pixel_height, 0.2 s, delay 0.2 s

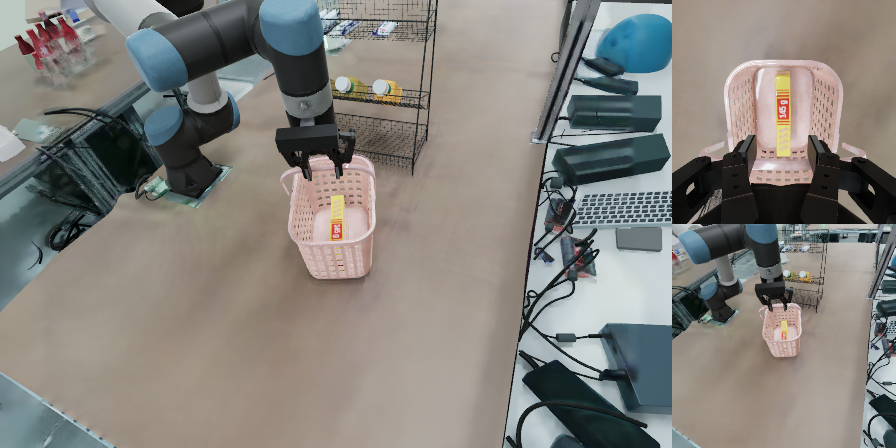R -76 454 536, 0 99 12, -100 0 2, 46. Camera 763, -8 75 66, 99 11 0

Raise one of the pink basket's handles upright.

R321129357481501500501
